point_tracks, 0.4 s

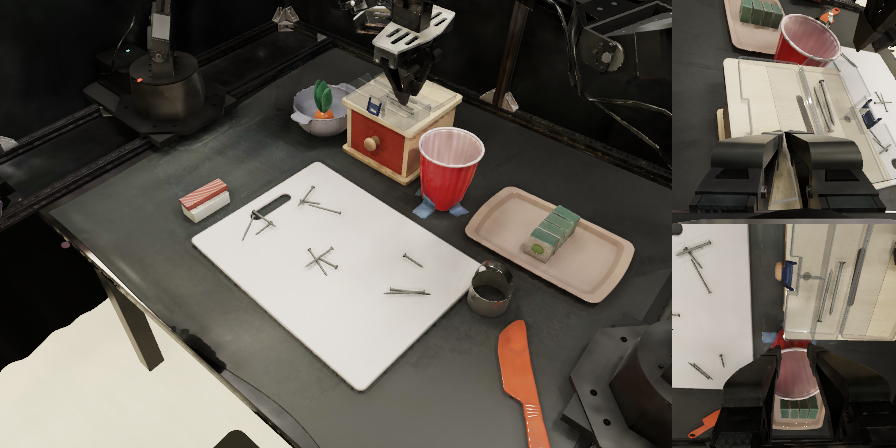R 109 -196 826, -5 68 73, 63 -55 55, 23. L 120 -258 951, 24 96 -14, -79 11 -61, 0. Camera 619, 0 -70 -71
0: (421.3, 18.0, 0.738)
1: (400.4, 100.0, 0.814)
2: (416.3, 88.2, 0.838)
10: (387.4, 13.3, 0.968)
11: (400.9, 75.5, 0.945)
12: (409.1, 76.1, 0.957)

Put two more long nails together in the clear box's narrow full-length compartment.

0: (420.0, 44.1, 0.702)
1: (400.6, 128.7, 0.776)
2: (414.0, 113.9, 0.802)
10: (386.0, 17.3, 0.971)
11: (397.9, 80.0, 0.950)
12: (406.1, 80.7, 0.962)
